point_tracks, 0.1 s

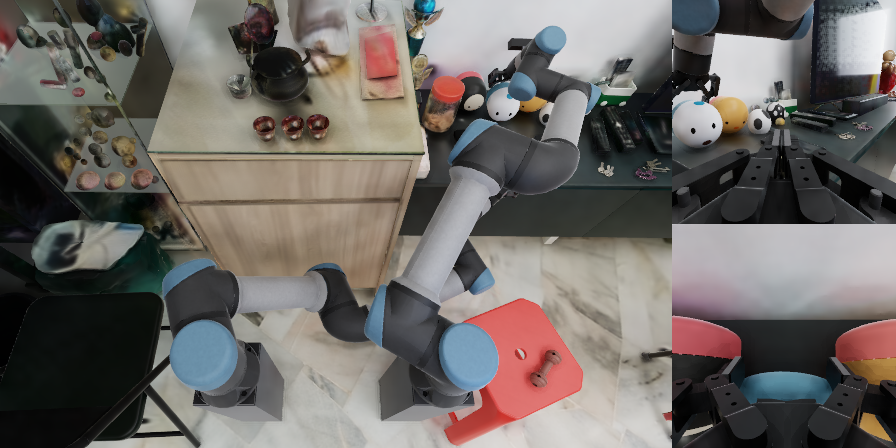R 578 -483 1321, -2 6 100, 100 2 2, 74. L 521 -161 1116, 75 -59 29, 66 66 -37, 1. Camera 1104, 2 -51 -86
0: (520.5, 68.5, 1.201)
1: (489.5, 84.3, 1.320)
2: (516.3, 85.1, 1.322)
10: (487.9, 192.4, 1.082)
11: (517.1, 171.2, 1.113)
12: (511.1, 166.8, 1.120)

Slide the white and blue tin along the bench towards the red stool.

0: (523.8, 71.5, 1.182)
1: (492.2, 87.3, 1.301)
2: (519.4, 87.9, 1.303)
10: (487.9, 191.4, 1.082)
11: (516.0, 170.4, 1.116)
12: (510.2, 166.3, 1.123)
